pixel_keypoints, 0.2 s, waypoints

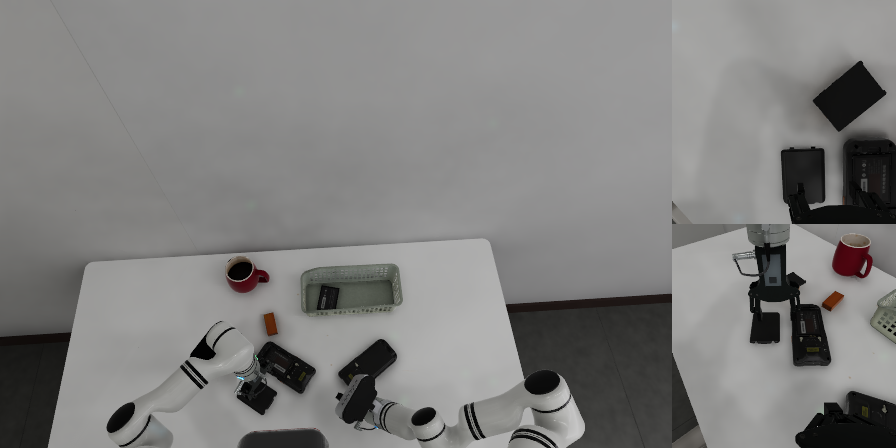R 12 412 1126, -49 12 86, 53 -74 41, 0. L -188 396 1186, 7 51 85, 53 -75 41, 61. Camera 1275, 0 -49 -87

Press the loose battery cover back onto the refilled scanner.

R533774500503764500507753500 L413726498433720500412766497
